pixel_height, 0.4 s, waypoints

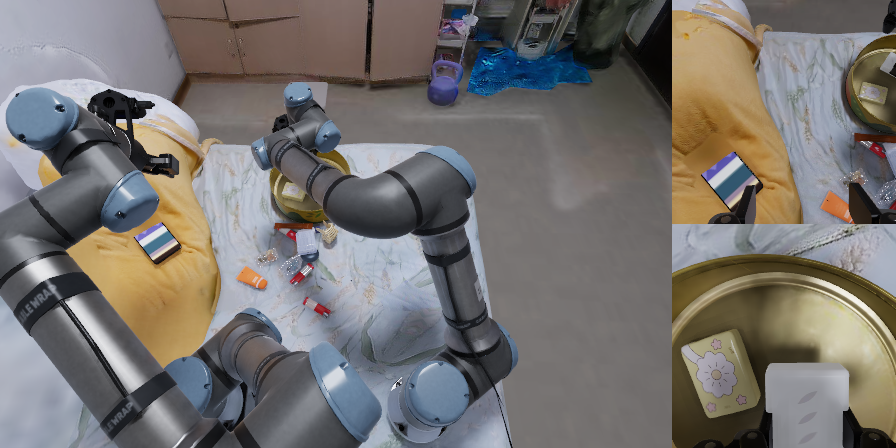R -88 930 843, 3 100 10, 56 -10 82, 46. L -367 581 508, -3 88 48, 100 1 3, 65. Camera 1048, 0 83 55, 100 0 0

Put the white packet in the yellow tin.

R310165112500501501460 L155173467500500500501
